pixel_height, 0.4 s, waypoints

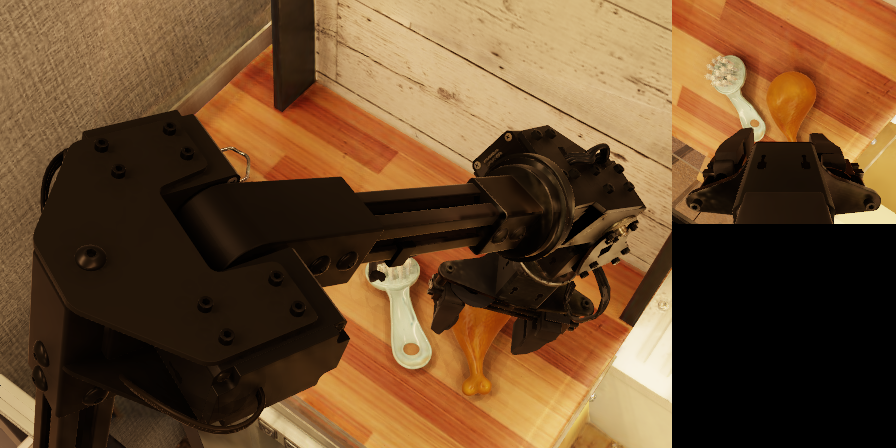R 100 556 275, -21 98 5, 96 22 -16, 45. Camera 611, 0 84 54, 100 0 0

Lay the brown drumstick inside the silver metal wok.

R475352019500500500501
